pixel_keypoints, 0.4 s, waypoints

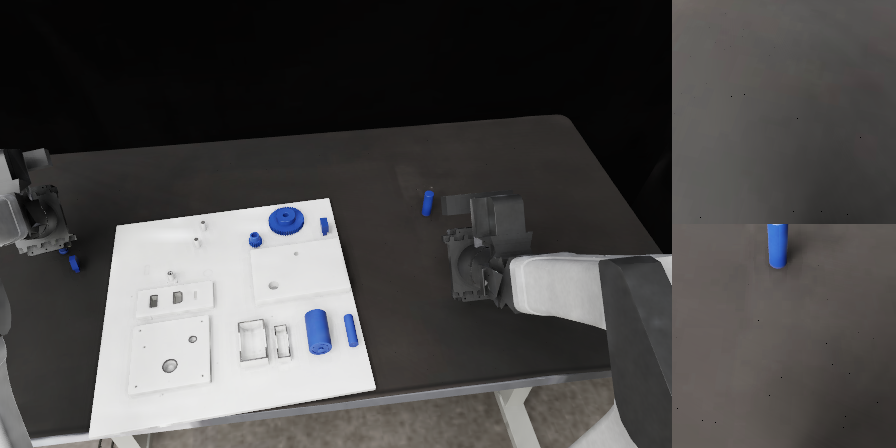R 191 96 828, -8 -4 100, 99 -10 8, 10. L -466 36 907, -25 0 97, 93 -26 24, 10. Camera 707, -1 -68 -73

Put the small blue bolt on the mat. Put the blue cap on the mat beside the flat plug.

R652616505617597504629596504 L207539502232532500219537503
